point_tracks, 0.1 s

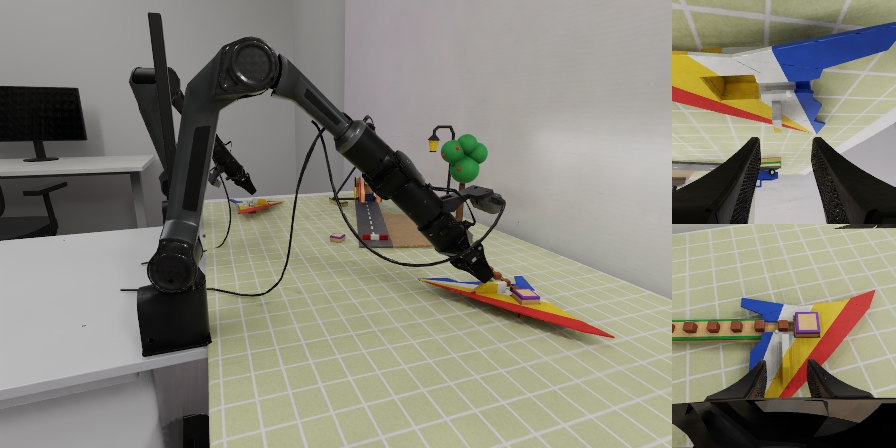R 243 75 636, 69 68 25, 8 26 -96, 39. L -293 -119 1271, 52 67 53, -44 -32 84, 38. Camera 319, 1 -96 -28
0: (434.3, 220.4, 0.606)
1: (471.3, 262.1, 0.664)
2: (486.9, 275.2, 0.607)
10: (226.3, 162.1, 1.208)
11: (247.9, 186.9, 1.296)
12: (252.2, 191.0, 1.247)

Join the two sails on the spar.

0: (437.1, 222.6, 0.608)
1: (474.1, 264.0, 0.665)
2: (489.7, 276.9, 0.609)
10: (228.5, 165.7, 1.211)
11: (249.9, 191.0, 1.295)
12: (254.4, 194.5, 1.246)
